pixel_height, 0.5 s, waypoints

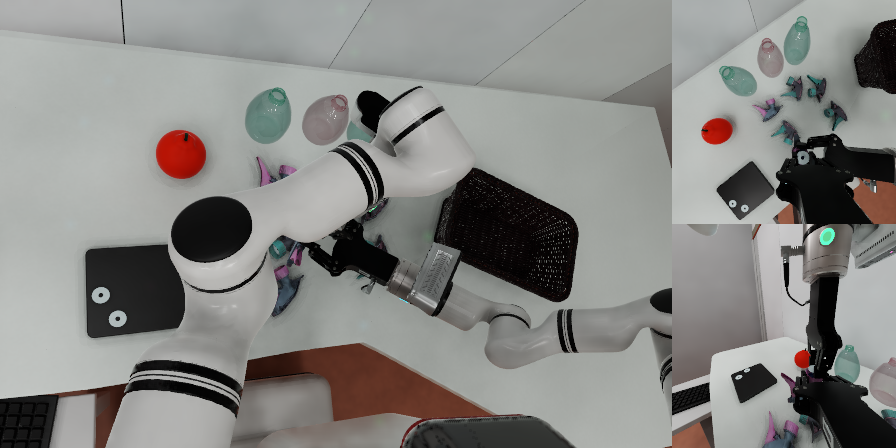R 216 709 198, -83 30 47, 49 1 87, 31. L 214 686 203, 0 100 0, 87 0 -49, 25. Camera 861, 32 91 28, 94 -34 0

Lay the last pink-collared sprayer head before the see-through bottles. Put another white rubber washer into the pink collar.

R314233152500500500469 L316226173500500500513
